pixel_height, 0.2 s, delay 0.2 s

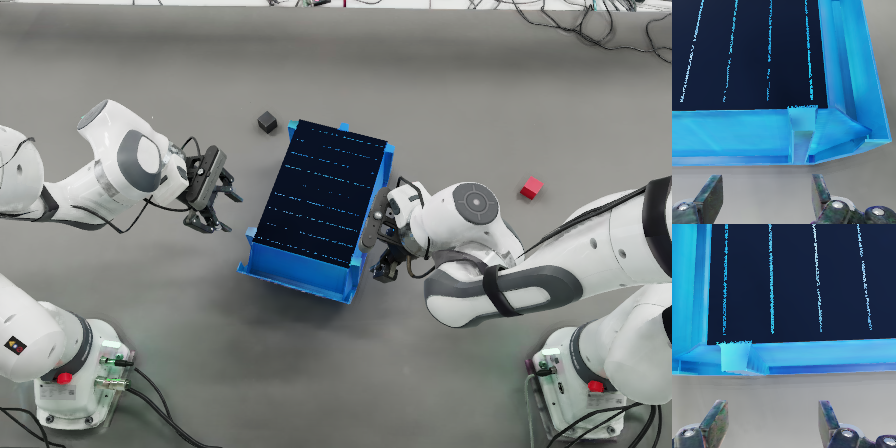R 86 1026 374, -33 94 11, 31 0 95, 64. L -226 1027 465, 52 85 -13, -27 2 -96, 64. Camera 1174, 0 92 40, 100 0 0

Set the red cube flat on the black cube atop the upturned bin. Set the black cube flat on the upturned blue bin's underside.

R406235161497505495500 L235192149494479510501
